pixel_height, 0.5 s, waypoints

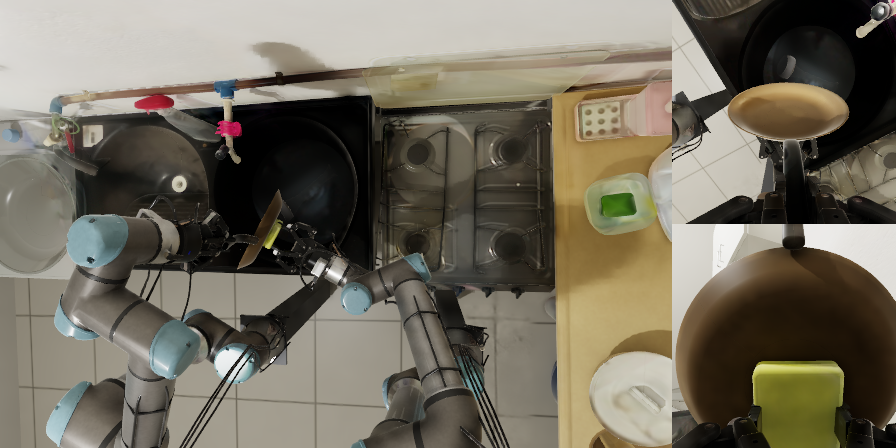R -392 1089 -88, -87 -9 48, 48 1 88, 59. L -402 816 -85, 19 98 -10, 49 0 87, 20. Camera 1320, -20 98 -5, 98 20 0

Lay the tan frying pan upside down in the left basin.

R278239251497500494460 L226243504500500500480
